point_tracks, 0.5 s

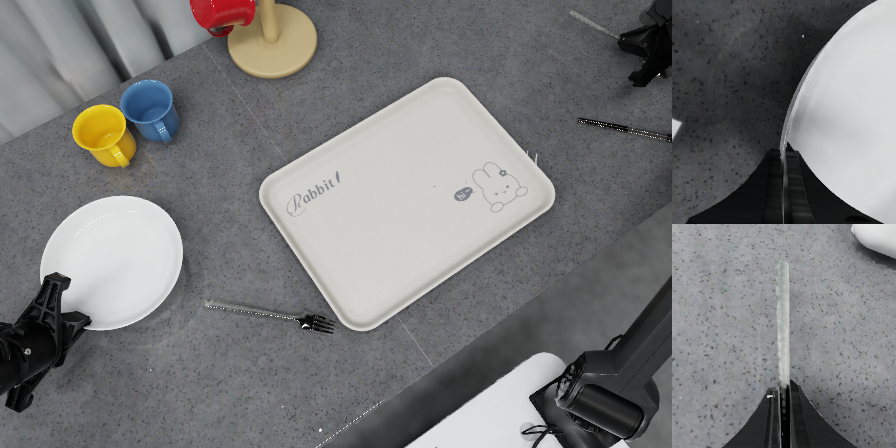R 457 -285 849, -38 -25 89, 64 -76 6, 5. L -325 123 676, 13 -14 98, 37 -91 -18, 4. Camera 746, 0 -37 -93
0: (704.5, 37.5, 0.742)
1: (624.0, 47.6, 0.848)
2: (633.6, 35.8, 0.850)
10: (4.5, 359.8, 0.558)
11: (77.4, 314.2, 0.674)
12: (71.9, 331.1, 0.678)

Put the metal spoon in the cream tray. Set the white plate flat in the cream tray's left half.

0: (685.4, 47.6, 0.725)
1: (606.1, 56.3, 0.831)
2: (614.4, 47.3, 0.833)
10: (49.8, 344.8, 0.552)
11: (114.9, 302.5, 0.668)
12: (110.0, 316.8, 0.671)
